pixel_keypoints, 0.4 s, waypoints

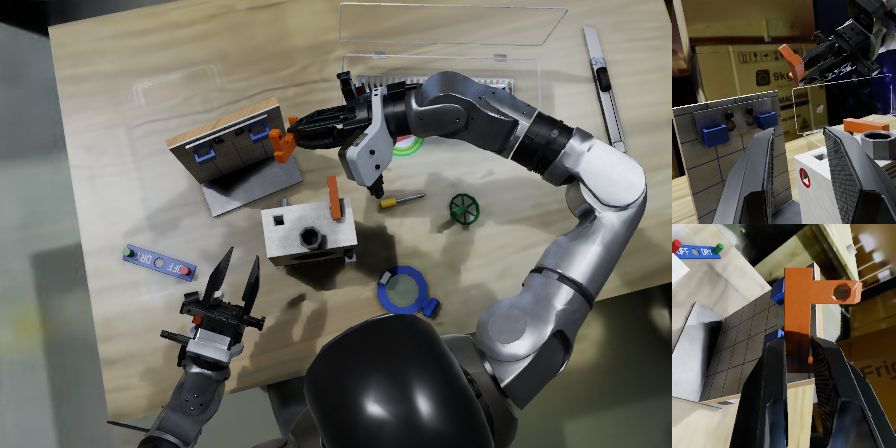R -42 -101 753, -94 14 31, -32 -69 -65, 12. L -108 44 762, 33 -93 -16, 94 32 8, 26. Camera 931, 0 -17 -99

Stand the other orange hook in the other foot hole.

R547377503444409463440391468 L387688493426555480391543480
